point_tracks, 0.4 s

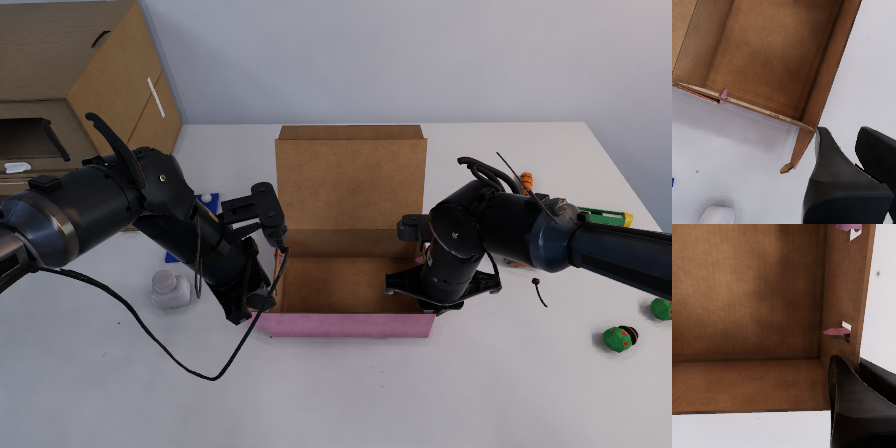R 137 117 574, 2 58 82, 100 0 -2, 5. L -94 87 511, 38 57 73, 32 67 -68, 23. Camera 575, -1 -65 -76
0: (449.7, 264.1, 0.476)
1: (423.0, 305.7, 0.574)
2: (440.6, 305.8, 0.574)
10: (203.9, 242.5, 0.423)
11: (265.4, 306.3, 0.497)
12: (258.9, 279.7, 0.526)

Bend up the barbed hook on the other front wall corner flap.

0: (449.7, 264.1, 0.476)
1: (424.1, 305.7, 0.574)
2: (439.5, 305.8, 0.574)
10: (178.8, 243.2, 0.421)
11: (244.0, 288.3, 0.512)
12: (236.6, 278.6, 0.524)
